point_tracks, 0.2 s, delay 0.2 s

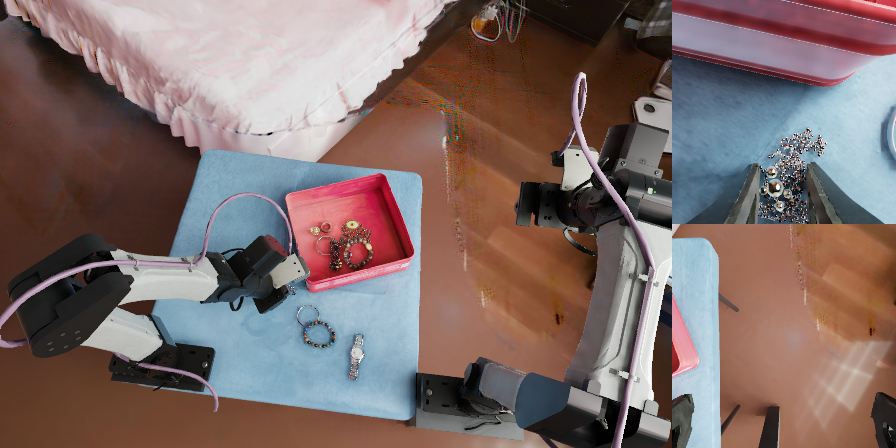R 356 -23 695, 5 -1 100, 99 12 -5, 90. L -121 146 929, 36 24 90, 47 79 -40, 24. Camera 908, 2 -46 -89
0: (587.5, 207.6, 0.575)
1: (514.7, 206.1, 0.698)
2: (580.8, 214.1, 0.692)
10: (253.5, 283.0, 0.821)
11: (286.4, 297.0, 0.921)
12: (278.2, 280.6, 0.938)

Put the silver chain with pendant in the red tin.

0: (587.4, 207.7, 0.575)
1: (514.6, 206.2, 0.698)
2: (580.8, 214.1, 0.692)
10: (247.4, 274.4, 0.771)
11: (281.9, 289.5, 0.872)
12: (273.8, 274.0, 0.888)
